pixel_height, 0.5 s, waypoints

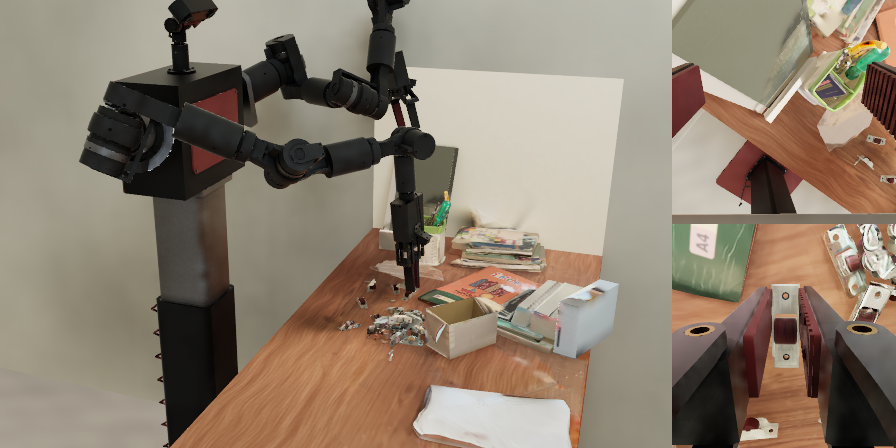R 185 797 1768, 9 100 0, -53 5 -85, 15. L 206 518 2202, 28 96 -8, 34 -17 -93, 86. Camera 860, 0 34 94, 100 0 0

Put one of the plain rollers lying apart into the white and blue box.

R462281128512542485494 L409129342
